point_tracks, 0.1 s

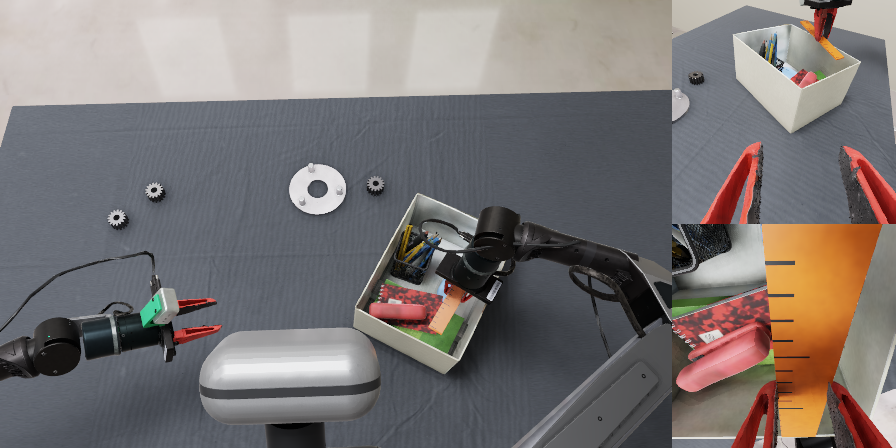R 225 135 1062, -7 51 86, 84 50 -22, 27. L -213 156 947, 89 -12 43, 35 80 -49, 39. Camera 1208, 0 -43 -90
0: (473.6, 267.2, 0.960)
1: (444.6, 289.0, 1.068)
2: (466.8, 302.2, 1.057)
10: (134.2, 331.2, 0.896)
11: (213.3, 332.4, 0.933)
12: (205.1, 301.5, 0.962)

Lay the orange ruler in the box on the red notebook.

0: (471.8, 270.9, 0.971)
1: (449.1, 295.7, 1.076)
2: (458.4, 301.3, 1.071)
10: (134.3, 331.1, 0.896)
11: (213.5, 332.8, 0.933)
12: (205.2, 301.3, 0.962)
